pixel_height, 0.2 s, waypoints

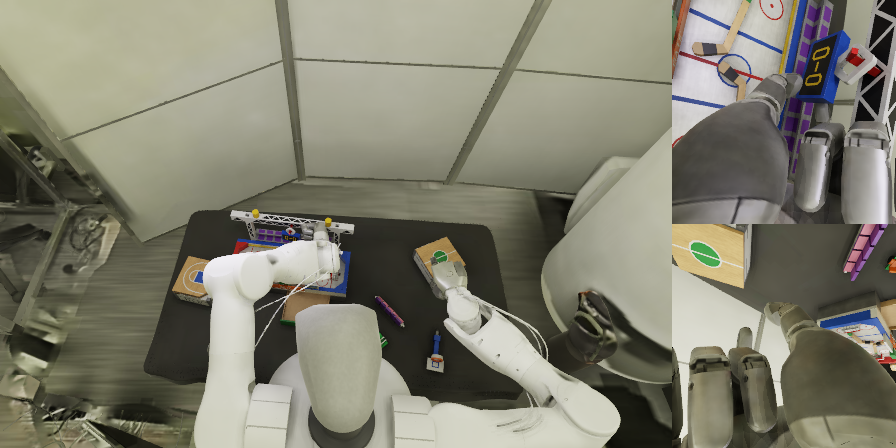R 325 1108 532, 6 88 47, -15 48 -87, 25, tips -49 -73 197, -45 -104 196, -28 -73 99, -8 -77 94, 10 -85 84. L -102 1152 674, -77 50 41, 47 0 88, 24, tips -49 76 194, -47 108 191, -28 77 99, -7 79 94, 11 85 83. Camera 1320, 2 84 54, 100 -2 0

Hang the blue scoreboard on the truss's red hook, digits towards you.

R421274198489495511502t500499500i500501500 L303242183500500500502i500499500r500500500
